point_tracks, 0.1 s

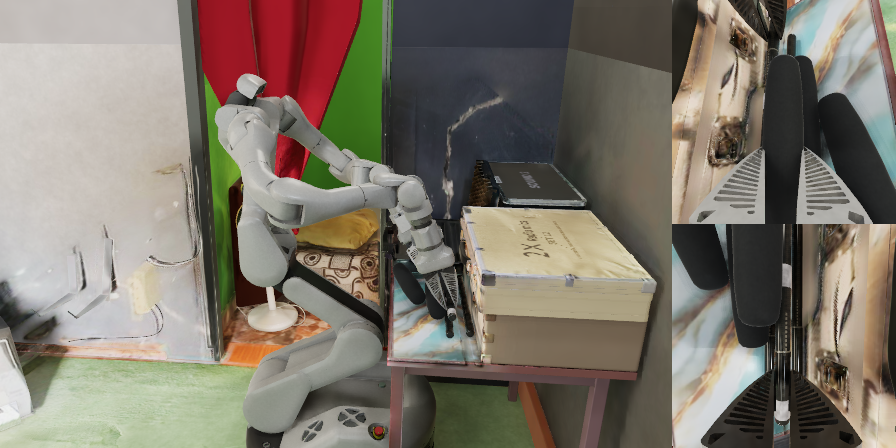R 310 214 1617, 35 90 28, 93 -29 -23, 18. L 305 142 1818, 48 87 -8, -83 48 27, 44. Base. Camera 840, 0 -94 -34
0: (436.4, 264.0, 1.584)
1: (442.9, 304.4, 1.621)
2: (456.5, 300.8, 1.612)
10: (416.2, 236.2, 1.827)
11: (426.3, 275.2, 1.826)
12: (444.6, 265.6, 1.809)
base: (0.000, 0.000, 0.000)

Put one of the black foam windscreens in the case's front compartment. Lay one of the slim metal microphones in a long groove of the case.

0: (436.4, 264.1, 1.584)
1: (446.1, 303.6, 1.619)
2: (453.2, 301.7, 1.615)
10: (416.3, 235.6, 1.827)
11: (428.4, 273.5, 1.824)
12: (442.7, 266.0, 1.811)
